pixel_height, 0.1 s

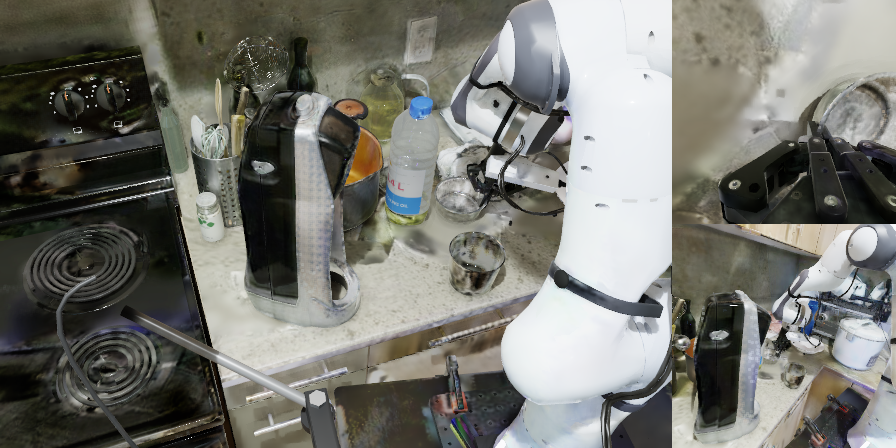R 321 859 953, -18 98 8, -98 -18 12, 3. Camera 888, 1 70 72, 100 -1 0

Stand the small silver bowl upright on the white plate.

R493189067500500500497
